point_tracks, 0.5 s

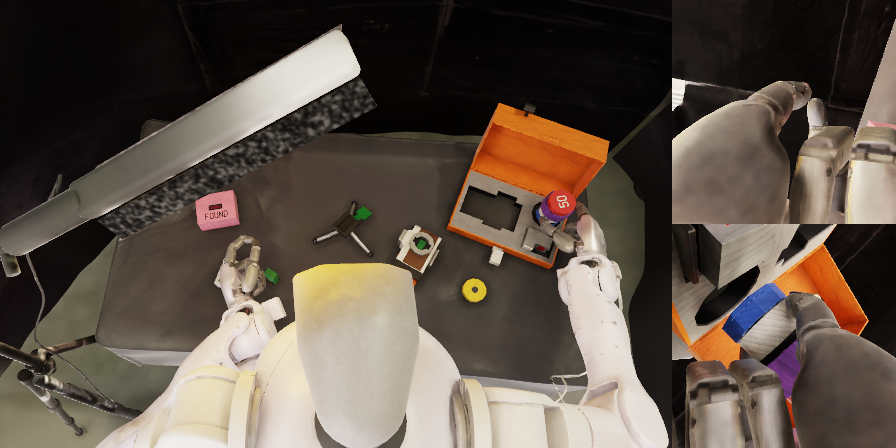R 526 -21 1284, -47 -39 79, -82 53 -23, 51, tips -43 -73 200, -42 -136 198, -18 -80 97, 2 -80 89, 20 -86 80. L -185 34 1179, 45 -87 20, -64 -16 75, 5, tips -34 94 191, -33 107 191, -16 78 99, 5 79 94, 23 83 83. Camera 1272, -1 -34 -94
0: (595.1, 235.7, 1.190)
1: (563.2, 207.8, 1.292)
2: (542.1, 223.1, 1.276)
3: (-0.043, -0.073, 0.200)
4: (-0.042, -0.136, 0.198)
5: (-0.018, -0.080, 0.097)
6: (0.002, -0.080, 0.089)
7: (0.020, -0.086, 0.080)
10: (226.4, 287.5, 1.155)
11: (250.1, 238.4, 1.188)
12: (256.0, 240.5, 1.169)
13: (-0.034, 0.094, 0.191)
14: (-0.033, 0.107, 0.191)
15: (-0.016, 0.078, 0.099)
16: (0.005, 0.079, 0.094)
17: (0.023, 0.083, 0.083)

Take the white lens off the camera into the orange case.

0: (594.8, 236.0, 1.199)
1: (562.6, 209.2, 1.301)
2: (543.8, 222.7, 1.288)
3: (-0.044, -0.073, 0.200)
4: (-0.041, -0.136, 0.198)
10: (211.2, 306.2, 1.160)
11: (229.4, 254.8, 1.195)
12: (233.4, 255.4, 1.175)
